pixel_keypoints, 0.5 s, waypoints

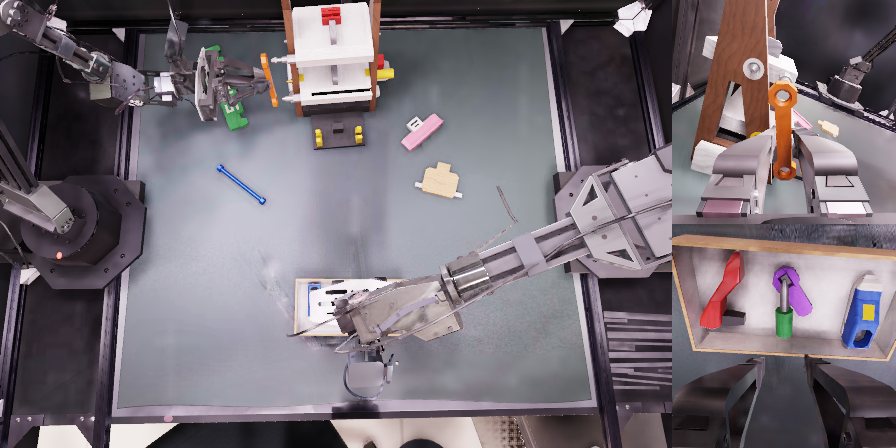R 35 110 721, -1 4 100, -100 6 -1, 29. L -125 -251 763, 100 -9 3, 9 83 -55, 13. Camera 802, 0 -21 -98

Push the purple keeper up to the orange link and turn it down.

R526613500537598500504601500 L364289491435292503434281493
